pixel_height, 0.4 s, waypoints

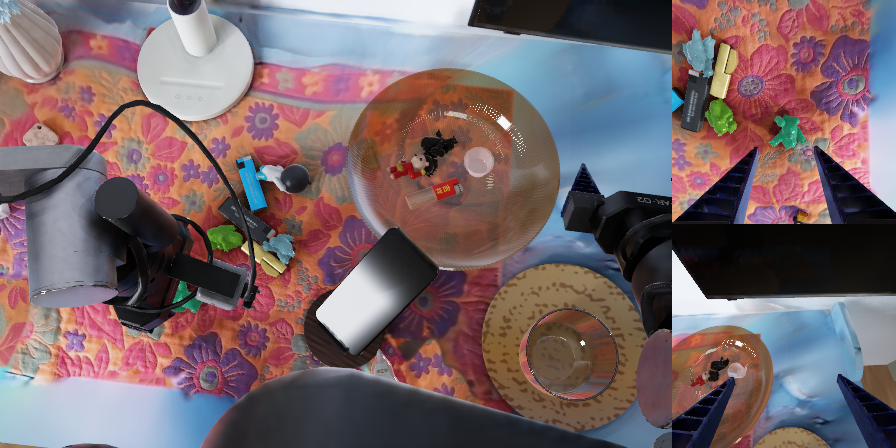R 303 651 223, 9 59 80, 99 2 -12, 103. L -188 808 135, 14 99 -4, -28 0 -96, 58. Camera 878, 0 97 26, 100 0 0

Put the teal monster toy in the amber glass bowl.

L174293067500501500501
